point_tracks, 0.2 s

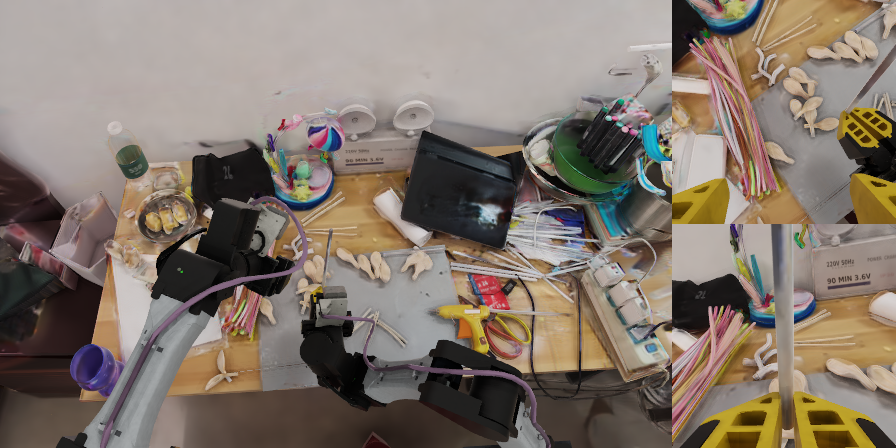R -26 139 1010, -11 -77 62, 99 -2 15, 5. L -123 61 857, 23 -3 97, 89 41 -20, 64. Camera 1061, 0 -50 -87
0: (329.4, 346.4, 0.935)
1: (317.2, 292.2, 1.008)
2: (329.2, 291.7, 1.012)
10: (235.4, 267.1, 0.740)
11: (286.1, 269.4, 0.849)
12: (244.4, 248.9, 0.865)

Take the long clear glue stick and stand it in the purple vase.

0: (327.8, 349.3, 0.929)
1: (311.4, 293.3, 0.993)
2: (321.2, 291.8, 0.996)
10: (243.0, 275.9, 0.711)
11: (295.5, 270.1, 0.820)
12: (249.2, 253.6, 0.835)
